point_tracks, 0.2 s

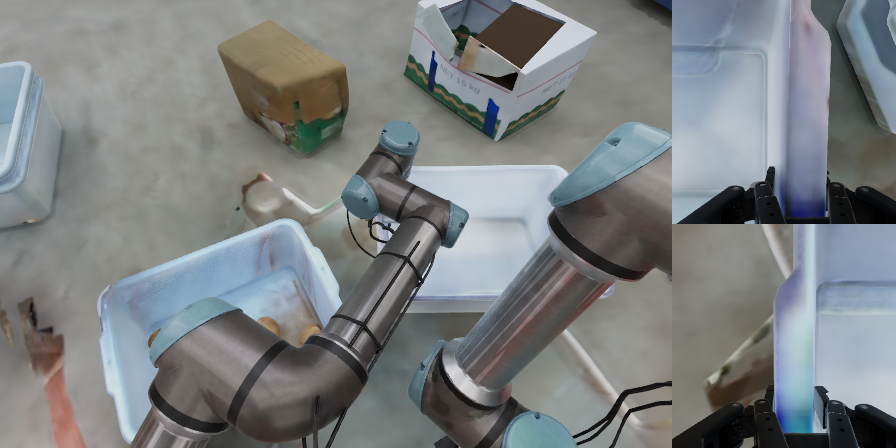R 604 9 1031, 4 51 86, -100 3 3, 42. L 109 -5 1039, -4 51 86, -100 -1 -4, 43. Camera 1092, 0 -54 -84
0: (602.1, 200.7, 0.928)
1: (590.2, 227.4, 1.030)
2: (564.9, 228.1, 1.032)
10: (386.3, 194.8, 0.936)
11: (366.9, 221.9, 1.037)
12: (391.8, 222.0, 1.040)

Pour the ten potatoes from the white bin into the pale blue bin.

0: (594.9, 213.0, 0.967)
1: (577.0, 238.1, 1.069)
2: (567.4, 238.3, 1.070)
10: (388.0, 205.8, 0.979)
11: (376.4, 231.6, 1.080)
12: (385.8, 231.7, 1.081)
